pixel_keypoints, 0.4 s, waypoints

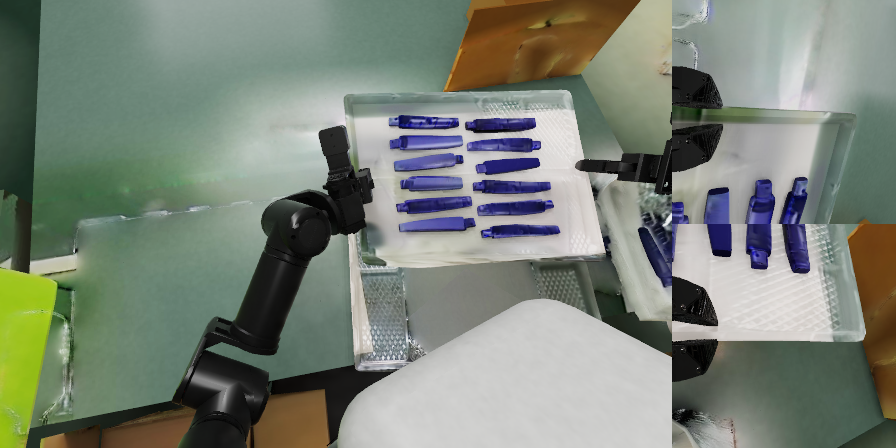R 574 -135 866, -24 -19 95, 97 3 25, 12. L 47 -116 858, 13 -36 92, 96 -18 -21, 13. Camera 859, 0 -36 -93

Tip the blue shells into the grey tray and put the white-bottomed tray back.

R789415499733410497739410495 L523446491534423491526425489
